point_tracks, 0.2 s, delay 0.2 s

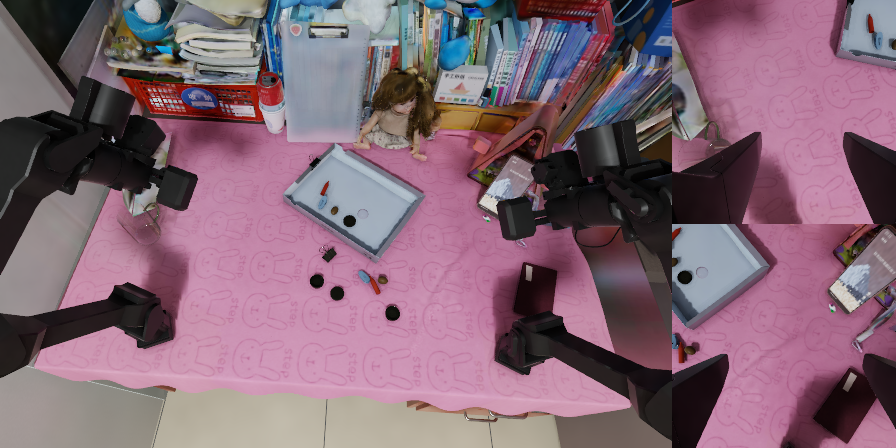R 332 -21 652, -15 2 99, 97 -21 15, 86. L -301 -76 668, 17 5 98, 92 35 -18, 51. Camera 830, 2 -50 -87
0: (582.6, 207.8, 0.534)
1: (499.8, 218.3, 0.644)
2: (554.0, 206.0, 0.660)
10: (116.4, 168.6, 0.550)
11: (183.7, 188.0, 0.662)
12: (150.3, 174.9, 0.675)

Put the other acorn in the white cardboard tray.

0: (582.5, 208.0, 0.534)
1: (499.7, 218.4, 0.644)
2: (553.9, 206.2, 0.661)
10: (107.0, 176.3, 0.545)
11: (176.7, 192.8, 0.657)
12: (142.4, 180.4, 0.669)
